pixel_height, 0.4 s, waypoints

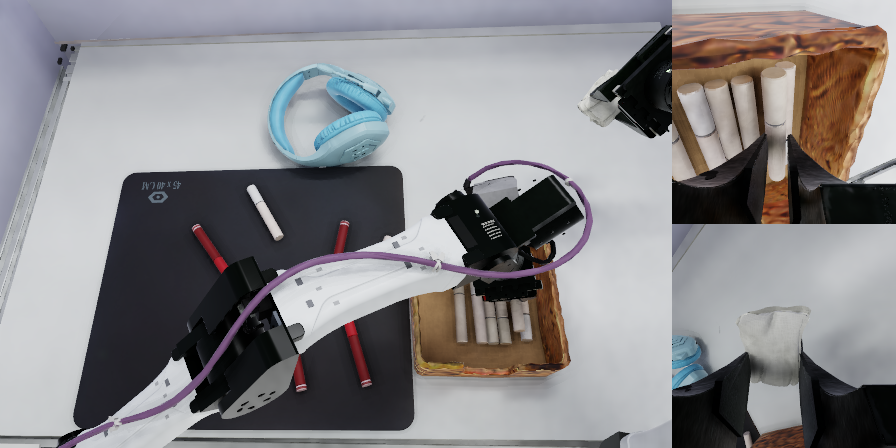R 342 556 454, 4 68 73, 74 47 -48, 37. L 217 695 238, 40 89 24, 92 -40 -3, 14. Camera 737, -4 89 45, 100 4 0

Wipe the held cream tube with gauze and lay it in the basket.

R633197097443474463463 L513301036493500501486
